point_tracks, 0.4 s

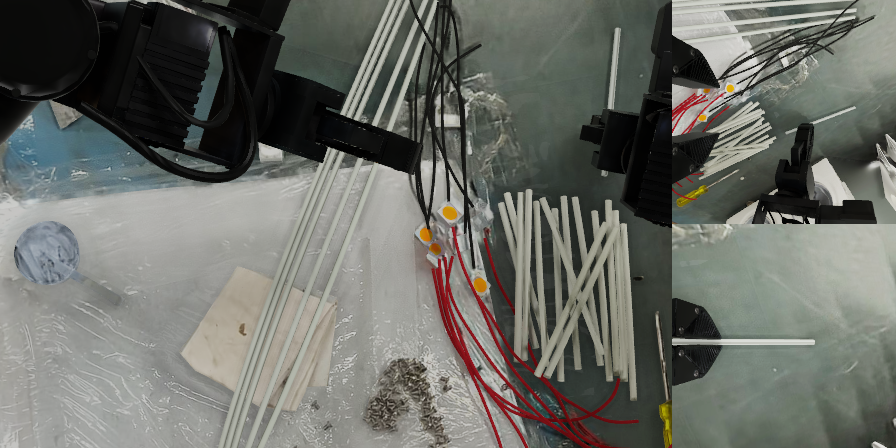R 293 -101 962, 8 -21 97, 98 17 -5, 4. L 46 -62 776, 64 16 75, 70 29 -65, 41. Camera 900, 0 -29 -96
0: (638.9, 142.1, 0.845)
1: (600.1, 126.9, 0.963)
2: (622.9, 130.7, 0.962)
10: (296.5, 116.8, 0.685)
11: (417.1, 160.3, 0.756)
12: (364.6, 143.1, 0.796)

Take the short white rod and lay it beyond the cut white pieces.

0: (636.9, 142.2, 0.846)
1: (600.3, 127.5, 0.963)
2: (619.1, 130.6, 0.962)
10: (294.8, 115.7, 0.687)
11: (415.3, 158.7, 0.758)
12: (362.6, 141.7, 0.797)
